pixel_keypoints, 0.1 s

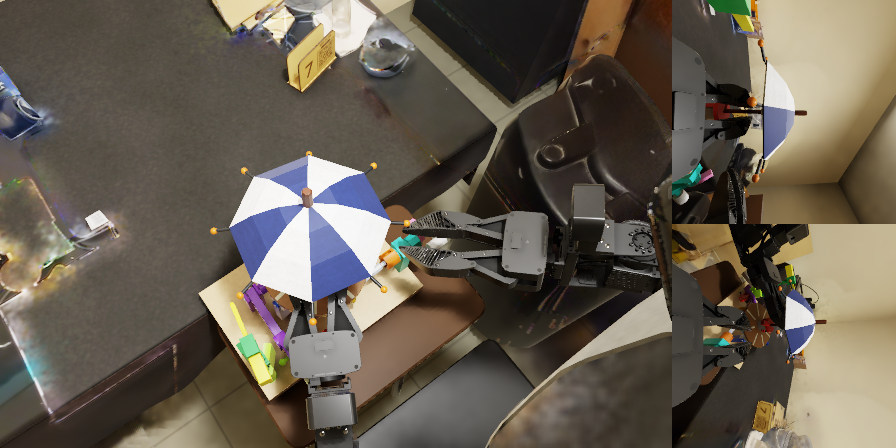R 94 21 693, -94 -9 33, 22 -88 41, 21. L -29 17 662, -11 -97 20, 99 -10 5, 15. Camera 787, 0 -42 -91

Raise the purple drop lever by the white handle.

R671539500571548498576501501 L487668494493516492460522492
